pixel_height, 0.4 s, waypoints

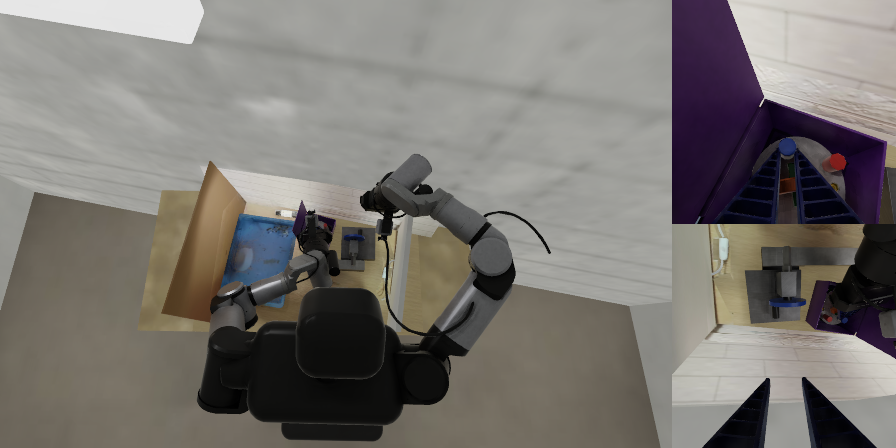R 122 1066 379, -17 99 1, -98 -17 3, 32. L -71 1296 397, -8 65 76, 99 0 11, 15. Camera 1362, 1 95 30, 100 -1 0

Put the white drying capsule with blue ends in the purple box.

R372210295500500500501 L315226065500500501511
